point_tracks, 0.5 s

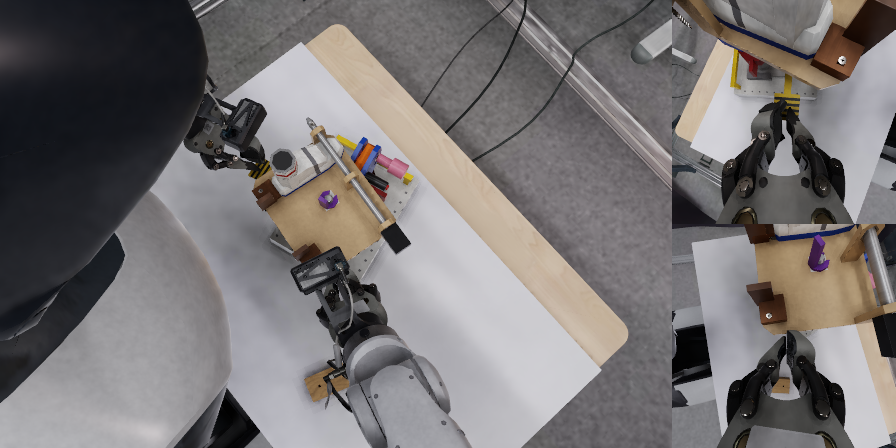R 0 80 938, -30 -50 81, 89 -45 5, 0. L -128 -94 1026, 68 47 56, -45 87 -18, 0. Camera 1115, 0 -26 -96
0: (363.7, 333.1, 0.840)
1: (329.8, 283.1, 0.938)
2: (342.3, 276.9, 0.939)
10: (193.0, 122.0, 0.959)
11: (251.6, 169.9, 1.025)
12: (257.6, 158.9, 1.028)

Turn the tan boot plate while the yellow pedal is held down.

0: (332.0, 331.6, 0.845)
1: (300.9, 282.4, 0.942)
2: (313.3, 276.0, 0.943)
10: (192.9, 121.9, 0.959)
11: (251.6, 169.8, 1.025)
12: (257.6, 158.8, 1.028)
